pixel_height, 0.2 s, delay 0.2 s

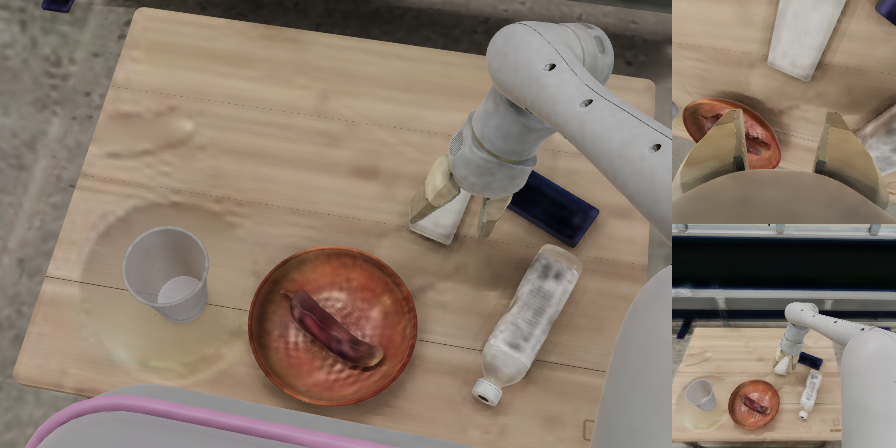R 142 972 440, -32 92 -23, 95 29 -14, 81. Camera 1068, 0 91 41, 100 0 0

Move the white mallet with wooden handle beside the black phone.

R448184084492531468514
